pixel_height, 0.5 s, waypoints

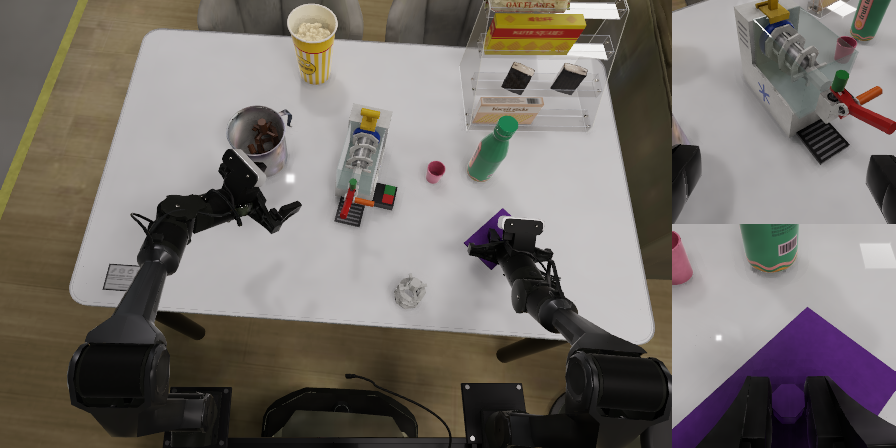R 356 903 346, 5 64 77, 100 1 -8, 16. L -105 777 392, 65 53 55, 65 0 -76, 89. Camera 978, 1 92 38, 100 -1 0

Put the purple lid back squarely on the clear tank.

R460192171503470500484 L276188201500500500501
